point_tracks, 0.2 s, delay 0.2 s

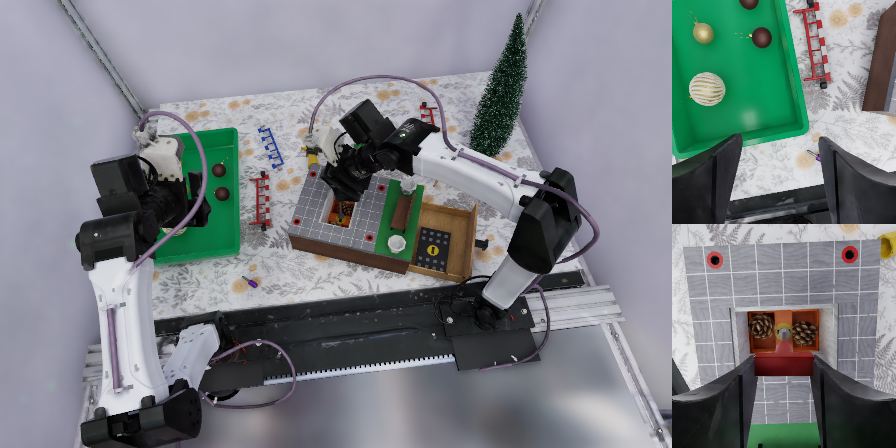R 11 -80 834, -59 20 78, 28 -86 43, 42. L -288 -37 735, 8 -36 93, 100 5 -6, 63. Camera 881, -2 -46 -89
0: (377.0, 171.5, 0.740)
1: (337.1, 199.9, 0.820)
2: (344.6, 177.2, 0.847)
10: (158.5, 228.0, 0.624)
11: (210.7, 206.4, 0.733)
12: (169.6, 204.5, 0.738)

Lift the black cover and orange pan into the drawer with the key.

0: (375.9, 172.1, 0.741)
1: (338.7, 192.5, 0.830)
2: (341.2, 185.2, 0.839)
10: (158.5, 228.1, 0.624)
11: (210.8, 206.4, 0.733)
12: (169.4, 204.5, 0.738)
